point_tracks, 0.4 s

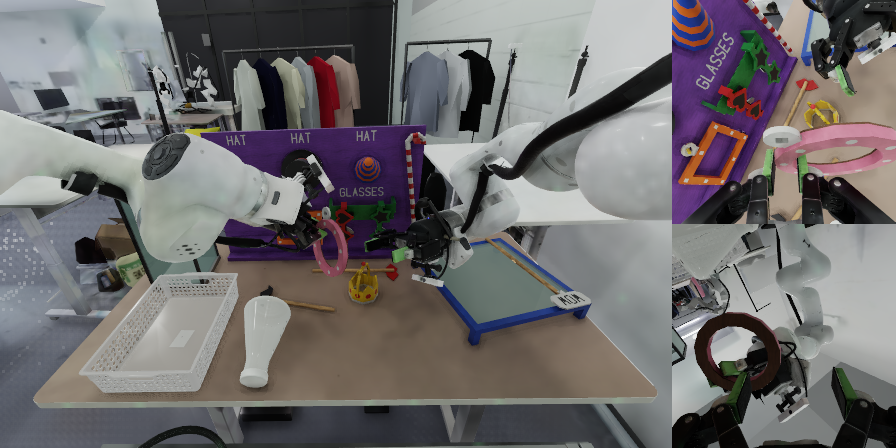R 87 56 600, -84 23 -50, 53 15 -83, 76. L -41 11 643, 50 27 83, 43 75 -50, 20. Camera 558, -4 -87 -48
0: (420.8, 237.1, 0.660)
1: (364.7, 246.6, 0.640)
2: (395.9, 257.7, 0.560)
10: (280.8, 212.2, 0.544)
11: (320.7, 236.1, 0.633)
12: (313.3, 222.1, 0.653)

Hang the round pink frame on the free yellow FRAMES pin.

0: (419.1, 223.1, 0.655)
1: (365.7, 244.5, 0.635)
2: (401.2, 260.2, 0.564)
10: (269.4, 205.2, 0.558)
11: (302.7, 223.6, 0.662)
12: (298.5, 216.9, 0.670)
